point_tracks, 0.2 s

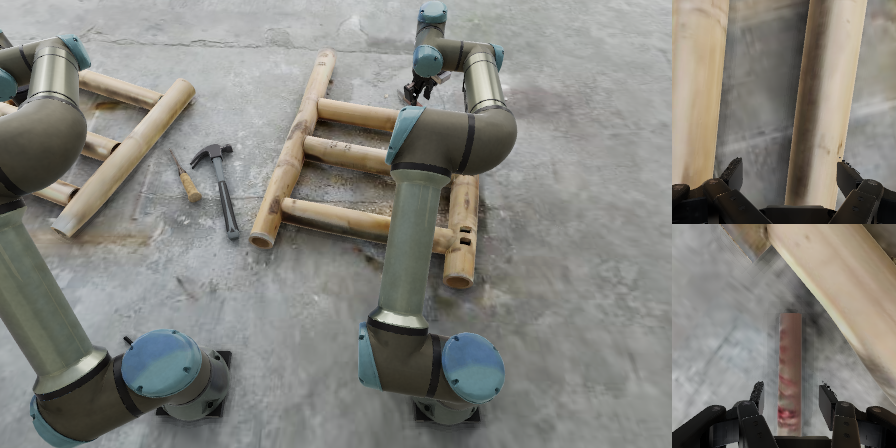R 277 -410 1315, 7 47 88, -80 56 -23, 54. L -773 -255 1113, -2 52 86, 25 -82 51, 87. Camera 952, 2 -52 -85
0: (424.4, 70.8, 1.210)
1: (428.2, 94.6, 1.324)
2: (411.5, 105.5, 1.307)
10: (32.5, 99.2, 1.010)
11: (70.8, 119.7, 1.140)
12: (47.6, 146.8, 1.086)

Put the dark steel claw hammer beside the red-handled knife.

0: (425.7, 66.5, 1.195)
1: (429.5, 90.7, 1.309)
2: (412.5, 101.8, 1.292)
10: (32.6, 99.2, 1.010)
11: (70.9, 119.6, 1.140)
12: (47.6, 146.9, 1.086)
